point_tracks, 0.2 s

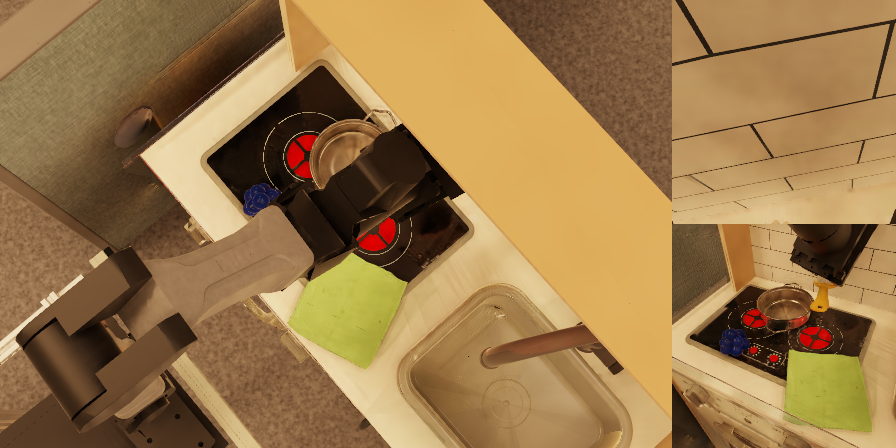R 92 -71 1242, 61 -41 68, 53 84 3, 37. Camera 1344, -1 -17 -99
0: (354.2, 203.5, 1.160)
1: (405.4, 138.7, 1.241)
2: (432.6, 182.1, 1.243)

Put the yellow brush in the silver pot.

0: (350.4, 206.2, 1.153)
1: (401.8, 142.2, 1.235)
2: (427.8, 183.4, 1.236)
